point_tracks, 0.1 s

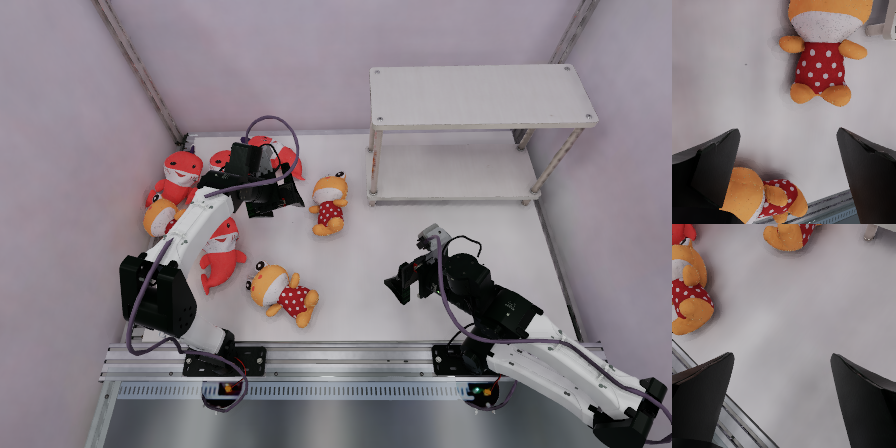R 157 106 853, -59 -36 72, 79 -42 44, 91. L -131 -47 953, 37 -3 93, 90 -24 -37, 90. Camera 958, -3 -50 -86
0: (446.4, 296.4, 0.766)
1: (386.7, 281.9, 0.828)
2: (421.0, 259.2, 0.877)
10: (258.7, 204.9, 0.841)
11: (303.7, 200.2, 0.933)
12: (267.2, 211.2, 0.973)

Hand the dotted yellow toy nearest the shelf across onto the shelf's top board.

10: (271.5, 195.9, 0.864)
11: (317.6, 187.7, 0.942)
12: (284.4, 200.4, 0.996)
